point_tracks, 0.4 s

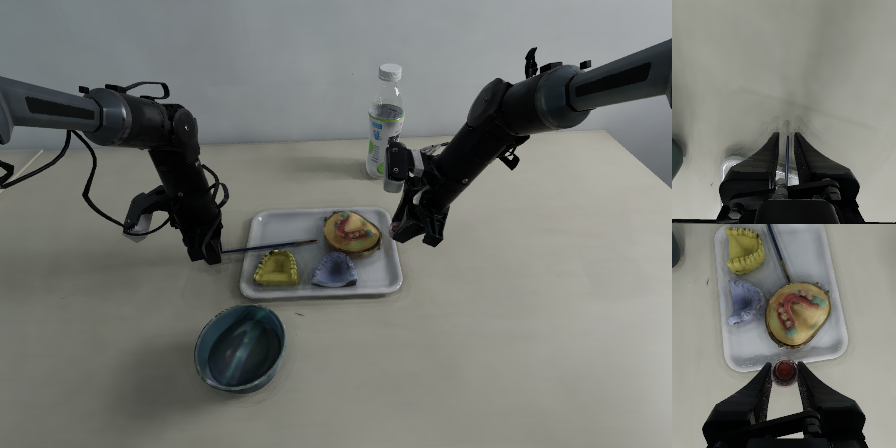R 105 5 558, -42 61 67, 10 -71 70, 30. L -206 48 578, 6 77 63, -23 -61 76, 20. Camera 464, -2 -71 -71
0: (448.5, 175.3, 0.477)
1: (401.6, 238.9, 0.541)
2: (400.5, 216.5, 0.576)
10: (189.3, 193.0, 0.502)
11: (213.2, 244.8, 0.593)
12: (212.3, 260.6, 0.562)

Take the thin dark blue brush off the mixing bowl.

0: (448.5, 175.3, 0.477)
1: (401.4, 236.3, 0.545)
2: (400.6, 218.8, 0.572)
10: (187.7, 192.3, 0.458)
11: (211.3, 230.0, 0.568)
12: (201.4, 250.4, 0.545)
